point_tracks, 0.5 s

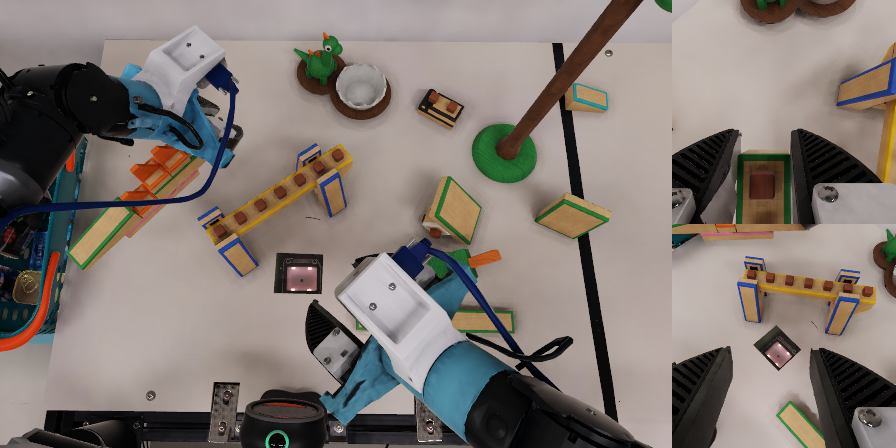R 8 67 467, -52 -28 81, 70 -68 21, 49. L -155 -136 629, 32 -13 94, 73 67 -16, 31. Camera 690, 0 -28 -96
0: (425.3, 352.4, 0.370)
1: (319.6, 317.1, 0.460)
2: (368.3, 267.4, 0.475)
10: (159.8, 114.6, 0.516)
11: (233.6, 134.6, 0.625)
12: (207.3, 110.2, 0.633)

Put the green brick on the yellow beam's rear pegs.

0: (363.4, 363.0, 0.366)
1: (270.3, 325.0, 0.457)
2: (321.8, 274.2, 0.471)
10: (160.6, 140.3, 0.465)
11: (232.7, 150.5, 0.575)
12: (222.5, 138.8, 0.578)
